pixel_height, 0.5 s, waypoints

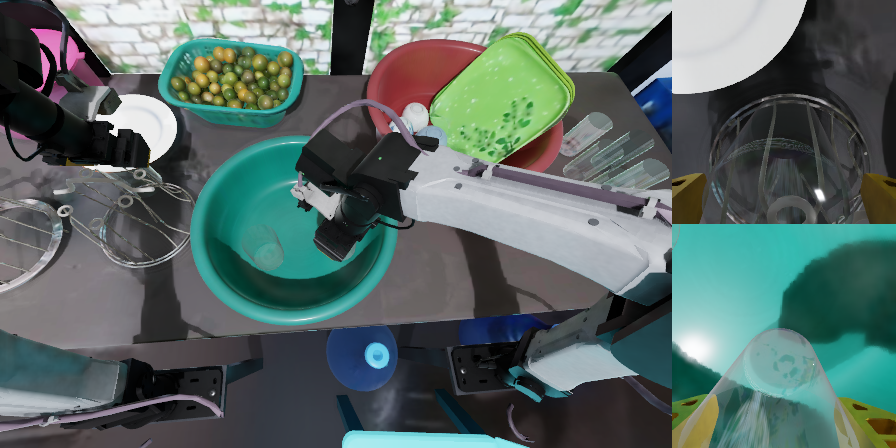R 30 482 192, -14 98 11, 57 0 82, 59. L -374 418 298, -2 97 24, 100 2 0, 77. Camera 570, 4 92 40, 100 -4 0

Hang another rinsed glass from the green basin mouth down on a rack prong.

R329209164501509533488 L091140222510493484501
